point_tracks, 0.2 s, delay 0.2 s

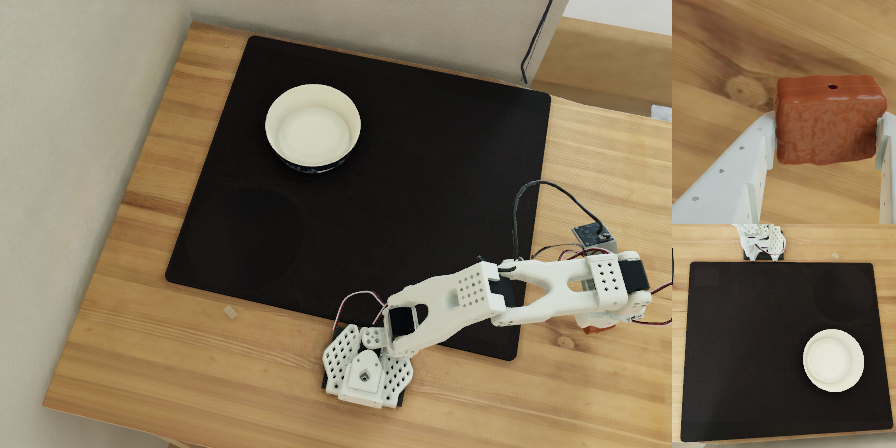R 317 114 830, 8 39 92, 97 -24 2, 29. Camera 853, 0 -39 -92
0: (629.9, 287.6, 0.720)
1: (579.5, 323.5, 0.830)
2: (619.0, 313.4, 0.830)

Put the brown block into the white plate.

0: (624.4, 262.1, 0.709)
1: (585.5, 300.2, 0.819)
2: (616.6, 290.0, 0.818)
